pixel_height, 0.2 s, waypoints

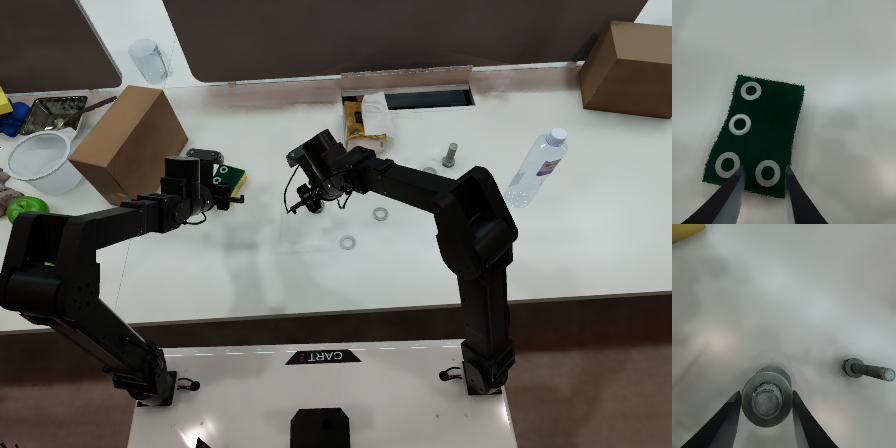R -60 764 518, -31 86 39, 78 0 62, 36. L -286 776 538, 10 72 68, 99 0 -16, 27. Camera 832, -2 87 50, 100 2 0

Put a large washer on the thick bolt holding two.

R317197058499500499464 L219191055500500500501
